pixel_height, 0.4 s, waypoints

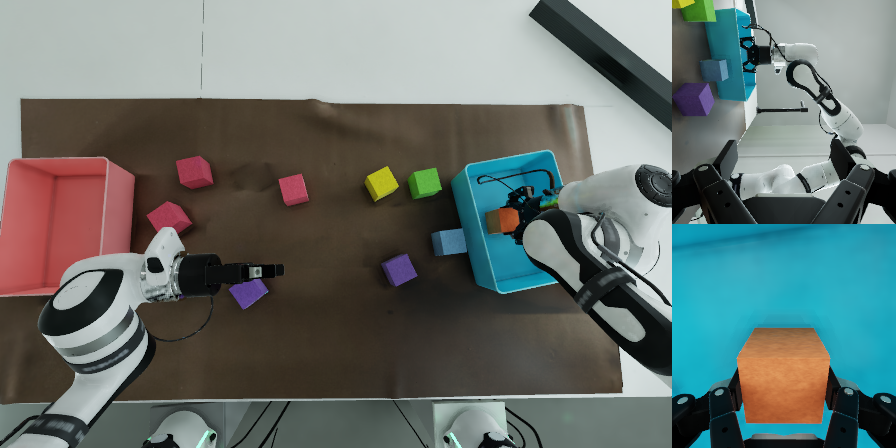R 473 722 107, -1 100 0, 6 0 -100, 66. L -85 507 -16, 100 1 6, 1 -100 0, 88. Camera 772, 3 99 13, 100 -3 0

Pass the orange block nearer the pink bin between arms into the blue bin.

R509224050499501498522 L281270264500500500500
